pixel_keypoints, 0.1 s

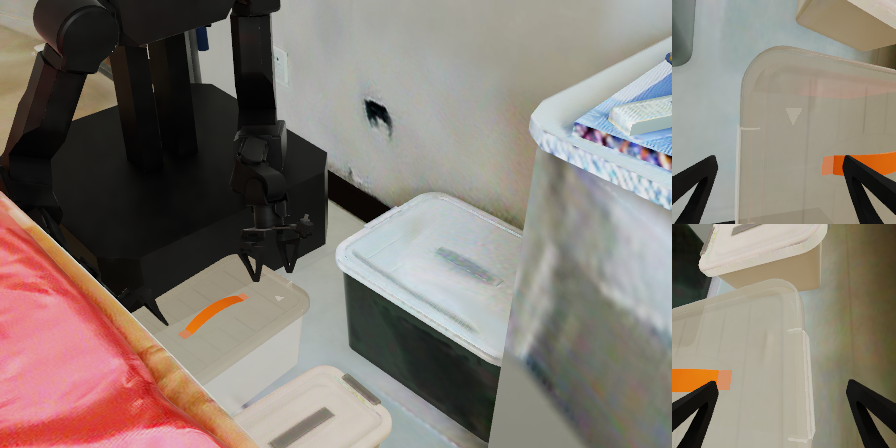R -349 214 1517, 71 69 14, -62 70 -35, 100. L -127 95 1673, 7 99 11, -59 12 -79, 99. Camera 1263, 0 -81 -59

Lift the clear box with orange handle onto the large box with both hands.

R273610512343640512300710514 L426495502410591503449574503
